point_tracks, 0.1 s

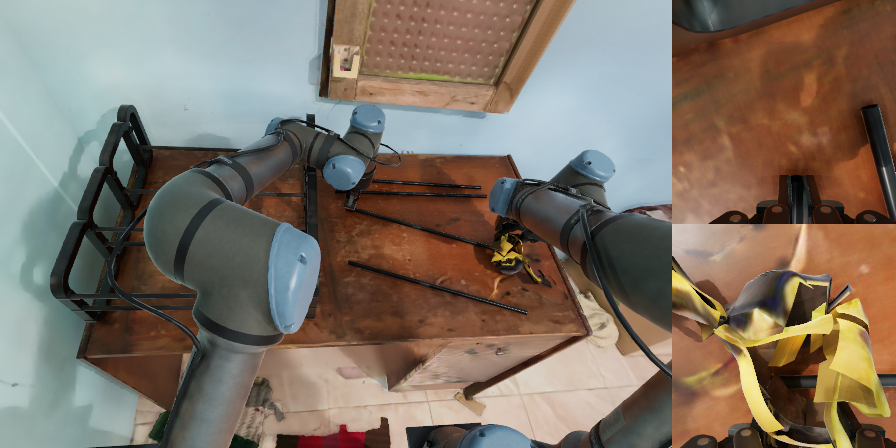R 456 42 1012, -22 53 82, -95 -32 -4, 46. L 41 -50 1060, -11 56 82, 25 -79 57, 10. Camera 856, 10 -56 -82
0: (535.3, 215.2, 0.913)
1: (517.6, 243.5, 1.013)
2: (494.7, 235.7, 1.010)
10: (357.3, 178.0, 0.961)
11: (352.0, 202.1, 1.068)
12: (349.5, 210.3, 1.051)

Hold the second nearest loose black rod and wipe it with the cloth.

0: (534.2, 214.5, 0.910)
1: (509.7, 240.5, 1.009)
2: (500.4, 237.3, 1.008)
10: (357.3, 178.0, 0.961)
11: (351.7, 203.4, 1.065)
12: (350.0, 208.9, 1.054)
